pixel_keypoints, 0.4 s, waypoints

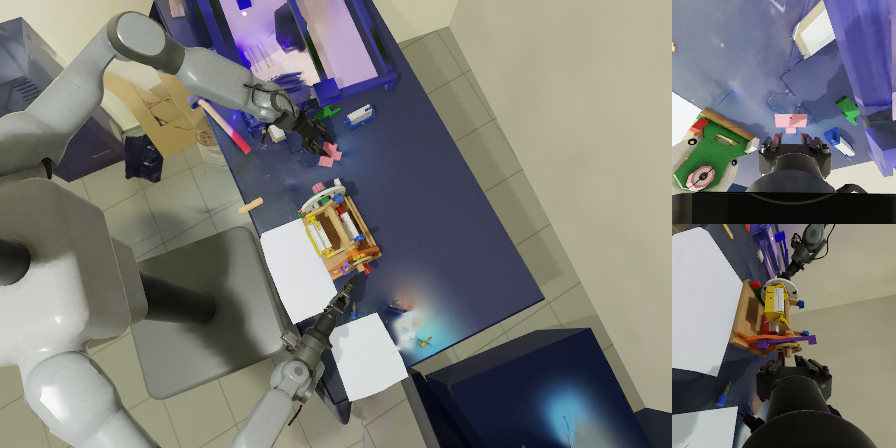R 46 149 1200, 51 -75 41, 23 -34 -91, 26. L -19 -234 1403, 55 33 77, 23 -94 24, 45. Camera 1344, 0 -25 -97

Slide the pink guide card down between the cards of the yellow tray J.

R494638500515585497519580503 L479371522503386519500409521
